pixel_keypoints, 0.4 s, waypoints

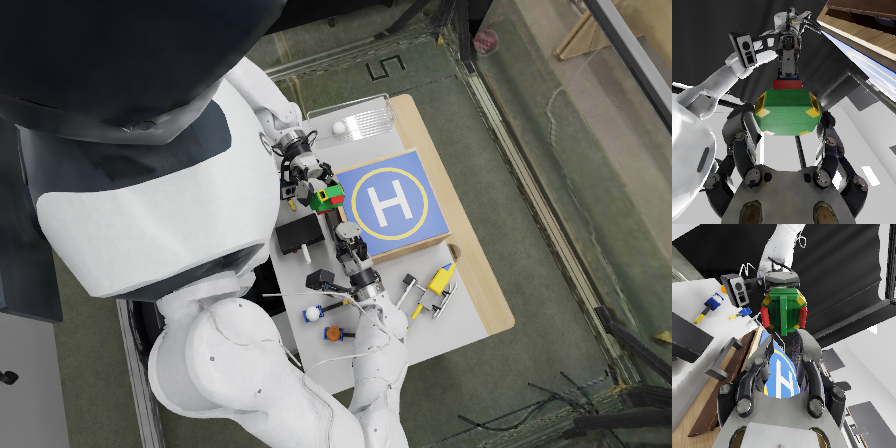R 10 8 878, -41 -91 11, 52 -33 -79, 26. L -25 -66 886, 49 83 -27, 76 -26 60, 83. Camera 1072, 0 -27 -96

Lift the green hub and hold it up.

R523570501498505498507496505 L466399501500453488479462516
